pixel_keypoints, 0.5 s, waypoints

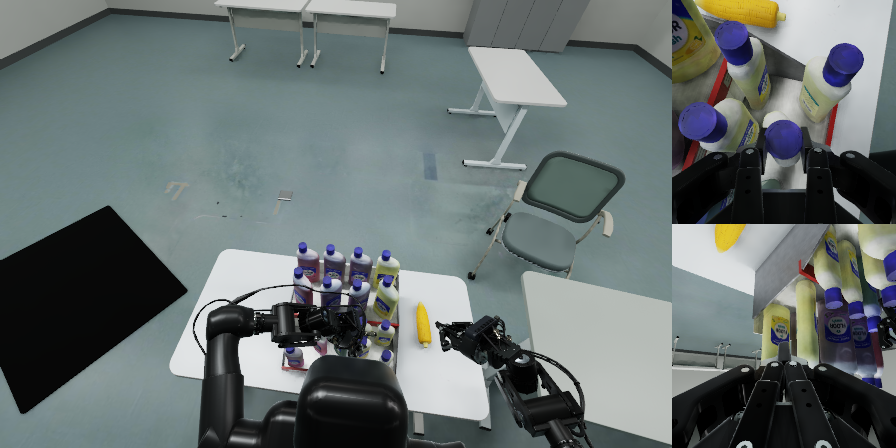R 320 315 945, -43 -12 90, -85 38 -36, 0. L 87 399 1032, 54 48 69, 15 76 -64, 31. Camera 1223, 3 -65 -76

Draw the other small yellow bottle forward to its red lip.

R634678500605649500600654500 L507667484527686492525673479
